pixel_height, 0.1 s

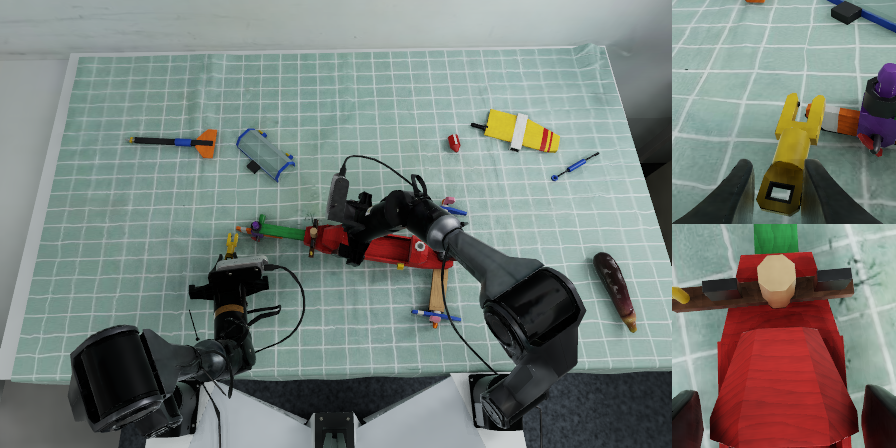R 12 859 300, -48 87 9, 18 0 98, 66. L -210 862 251, -19 47 86, 98 11 16, 19. Camera 928, 0 93 36, 100 0 0

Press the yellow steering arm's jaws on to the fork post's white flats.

R341237070500500500501 L240262062497504503487
